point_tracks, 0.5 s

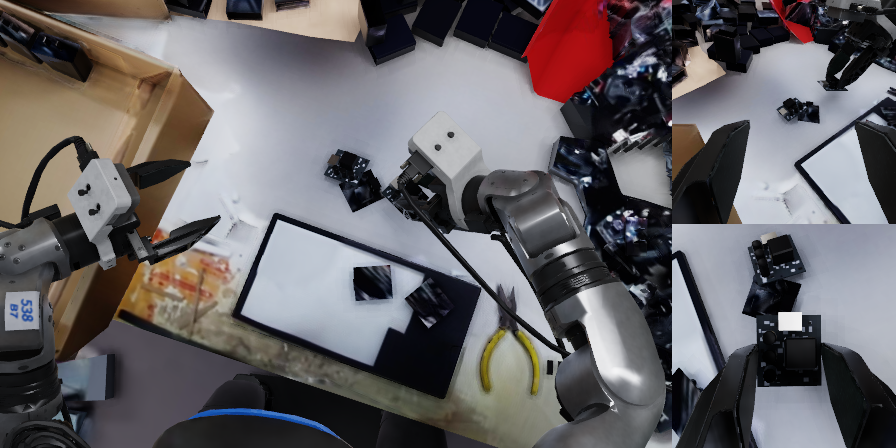R 84 -34 855, -57 -10 82, 67 -64 39, 35. L -136 -28 742, 84 -37 39, 49 82 -28, 60. Camera 888, 0 -18 -98
0: (491.8, 201.0, 0.756)
1: (396.3, 208.9, 0.844)
2: (427.6, 177.9, 0.865)
10: (71.4, 242.8, 0.695)
11: (212.8, 229.1, 0.731)
12: (175.8, 161.3, 0.753)

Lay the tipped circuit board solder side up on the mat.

0: (502.8, 206.4, 0.760)
1: (392.8, 208.7, 0.826)
2: (418.0, 188.1, 0.855)
10: (99.6, 242.6, 0.710)
11: (238.5, 239.5, 0.737)
12: (209.1, 168.3, 0.759)
